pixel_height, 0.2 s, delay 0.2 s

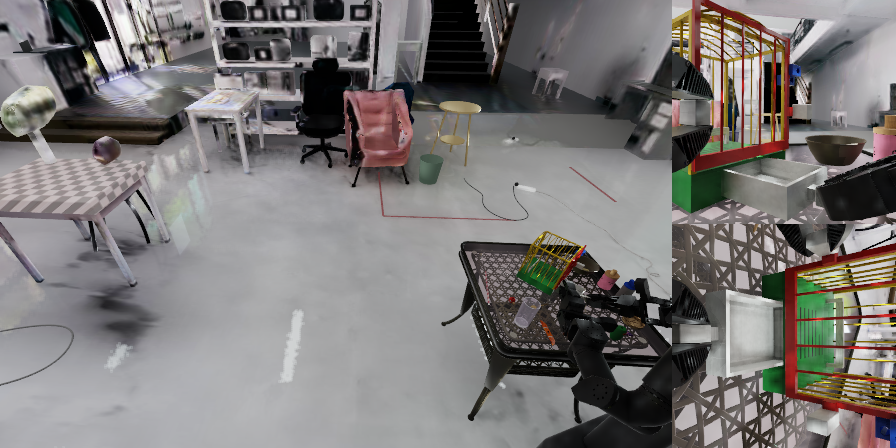R 1071 1029 871, -55 48 68, 77 0 63, 16. L 944 955 884, 35 0 94, 0 100 0, 22. Camera 1055, 0 59 81, 100 0 0

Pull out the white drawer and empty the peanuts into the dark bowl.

R586299022503500503484 L565285100500500500478
